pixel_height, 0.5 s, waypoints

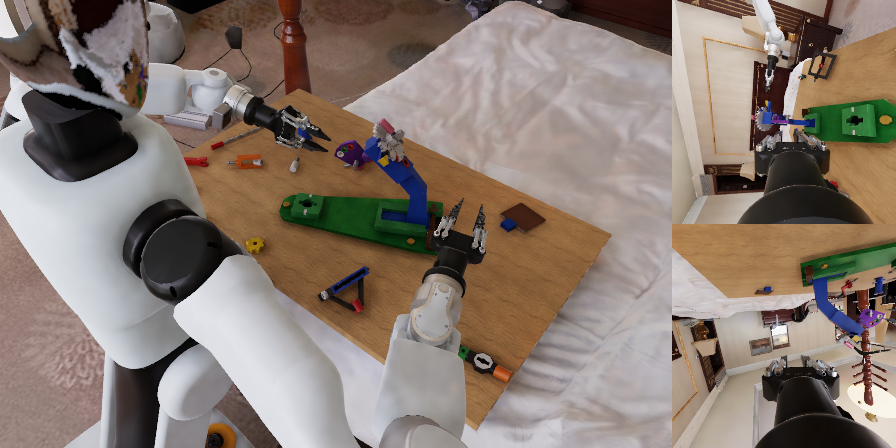R 243 663 727, 38 -8 92, -92 -11 37, 33. L -23 723 995, 88 19 -43, -23 97 -4, 29. Camera 1003, 0 70 72, 100 0 0

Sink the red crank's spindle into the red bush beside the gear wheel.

R489247306506550545501 L335135278554541497501
